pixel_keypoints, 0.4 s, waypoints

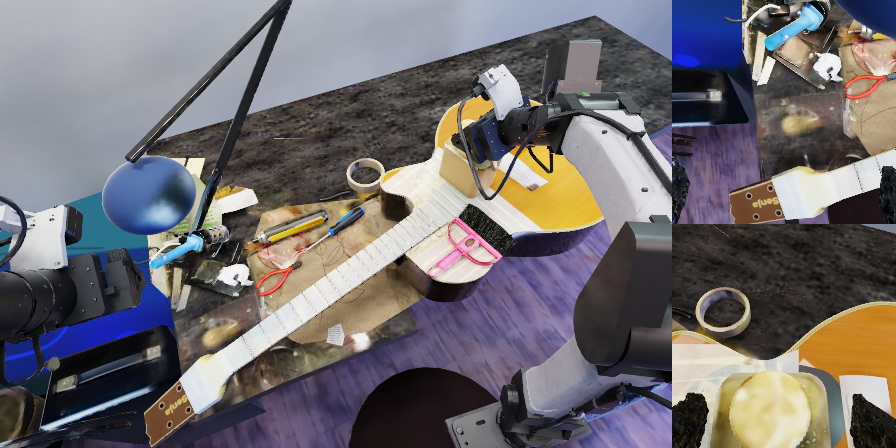R 243 -167 665, -38 -17 91, 80 -56 23, 71. L -294 84 465, -3 10 99, 95 -29 5, 94. Camera 717, -10 -55 -83

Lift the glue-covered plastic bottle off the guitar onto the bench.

R689355499620375503644350493
